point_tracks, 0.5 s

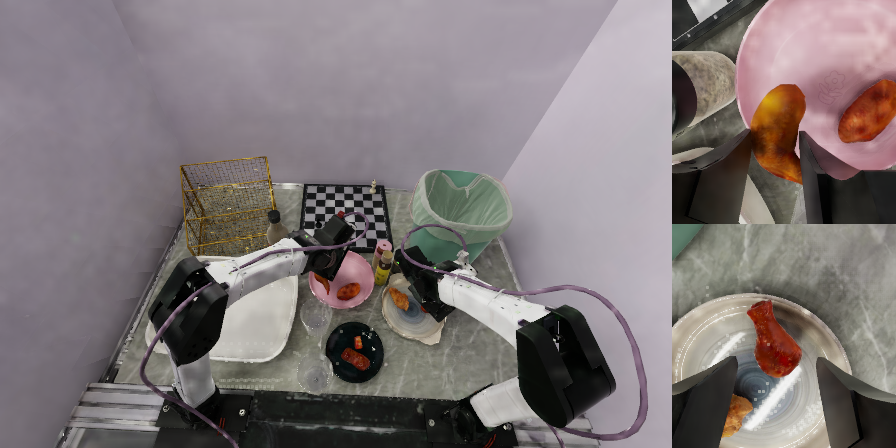R 270 216 806, 50 23 83, 56 64 -52, 65. L -35 126 826, 11 12 99, 87 47 -15, 37. Camera 809, 3 -63 -77
0: (421.1, 300.7, 0.706)
1: (421.3, 289.5, 0.828)
2: (443.7, 313.3, 0.784)
10: (316.5, 269.1, 0.708)
11: (332.4, 272.6, 0.822)
12: (315.2, 262.8, 0.831)

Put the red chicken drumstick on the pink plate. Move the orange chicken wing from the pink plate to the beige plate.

0: (419.1, 303.7, 0.726)
1: (420.2, 292.5, 0.848)
2: (441.9, 316.1, 0.802)
10: (316.6, 269.4, 0.709)
11: (331.6, 272.8, 0.824)
12: (315.8, 263.8, 0.831)
